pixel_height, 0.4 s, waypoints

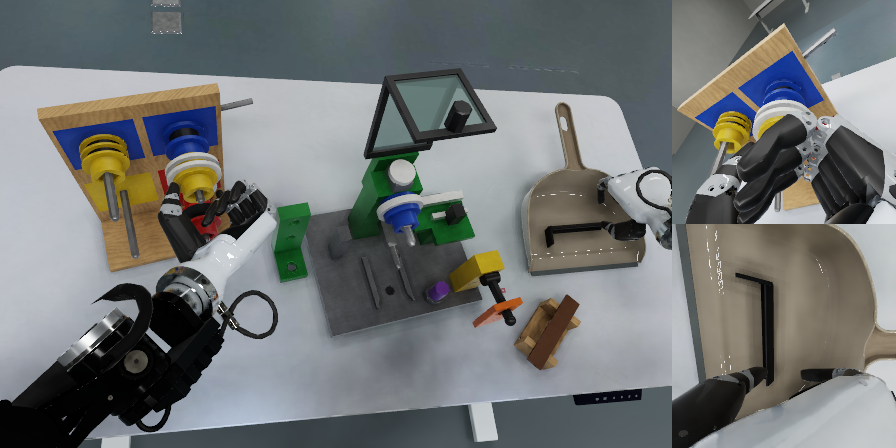R 600 695 370, -7 97 24, -16 -25 95, 30, tips -33 98 197, -38 153 215, -44 110 161, -64 116 153, -85 122 146. L -66 546 271, -50 38 78, 79 56 23, 53, tips 39 99 193, 42 183 205, 46 120 151, 68 124 144, 89 128 137. Camera 762, 16 90 40, 98 -18 0

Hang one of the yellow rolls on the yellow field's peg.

R603212067500500500503t500500500i500499500 L198190217500500500466t501505500i501491501l500500500
